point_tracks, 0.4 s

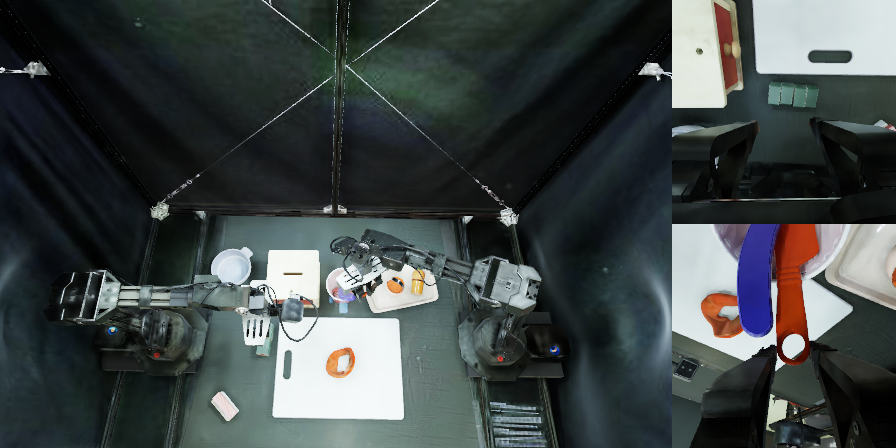R 77 197 1089, 0 70 71, 83 -39 39, 24. L -186 247 1026, 6 43 90, 0 90 -43, 43. Camera 1233, 1 -44 -90
0: (367.0, 268.9, 1.004)
1: (357.8, 300.3, 1.081)
2: (370.9, 292.7, 1.098)
10: (251.3, 309.3, 0.918)
11: (262.2, 333.2, 1.013)
12: (264.2, 308.2, 1.040)

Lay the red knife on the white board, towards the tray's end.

0: (369.3, 269.5, 0.989)
1: (363.2, 298.9, 1.071)
2: (369.1, 295.4, 1.079)
10: (249.7, 308.4, 0.915)
11: (261.5, 332.7, 1.009)
12: (263.5, 307.4, 1.037)
